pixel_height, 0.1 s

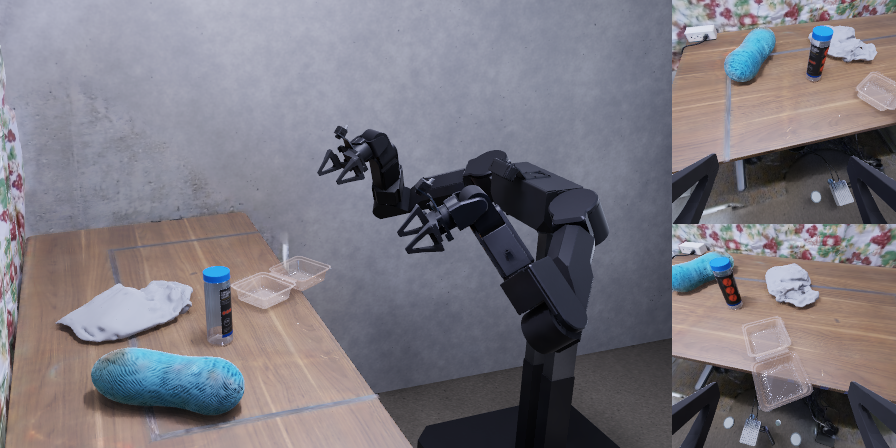R -15 592 2013, -74 49 -46, -52 0 85, 99. L 156 597 1532, -86 50 -8, -9 0 100, 99. Base. Camera 888, 0 34 94, 100 0 0

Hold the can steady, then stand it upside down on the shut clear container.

L407240291500500500499 B509503500
